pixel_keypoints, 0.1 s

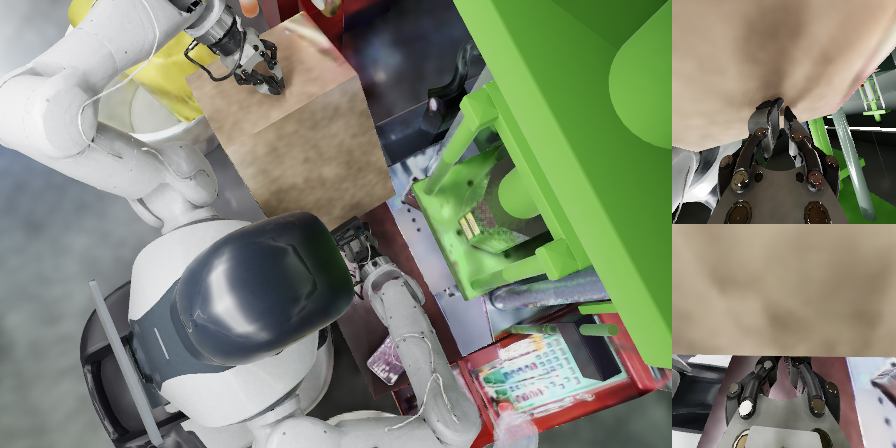R 6 -18 1522, -52 -74 43, 84 -54 9, 0. L -101 -250 1191, 60 49 63, 72 -68 -16, 0. Camera 1691, 0 -15 -99

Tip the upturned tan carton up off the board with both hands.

R529545507498489505505482505 L406246498455305501446317501
